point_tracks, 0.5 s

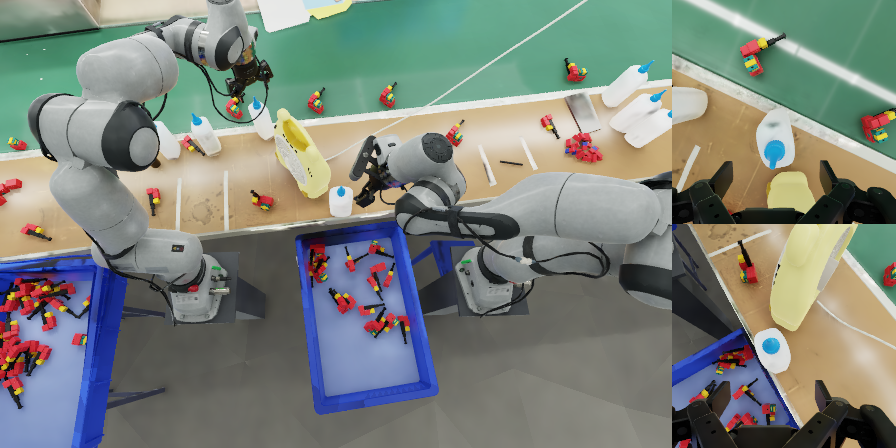R 76 -111 1022, -38 12 92, 39 -88 28, 89. L -272 -432 1156, 1 32 95, 84 -52 17, 90. Camera 1179, 0 -32 -95
0: (382.0, 176.5, 0.912)
1: (354.7, 202.5, 1.007)
2: (368.5, 171.2, 1.038)
10: (245.6, 68.4, 1.043)
11: (269.0, 87.6, 1.166)
12: (240.3, 102.6, 1.147)

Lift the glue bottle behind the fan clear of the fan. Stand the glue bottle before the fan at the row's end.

0: (366.4, 175.6, 0.935)
1: (341.9, 203.3, 1.026)
2: (352.6, 171.8, 1.059)
10: (244.7, 68.7, 1.039)
11: (268.1, 88.0, 1.163)
12: (239.3, 102.9, 1.144)
